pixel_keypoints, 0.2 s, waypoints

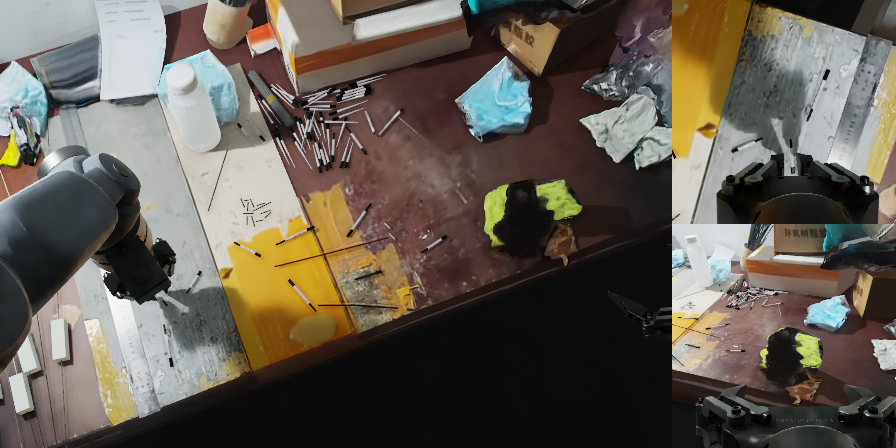R 371 56 854, -50 -35 80, 80 -54 26, 103. L -249 98 977, 0 40 92, -79 56 -24, 15. Camera 944, 0 -40 -92

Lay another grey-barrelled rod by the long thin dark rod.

L301559502318609504330597500
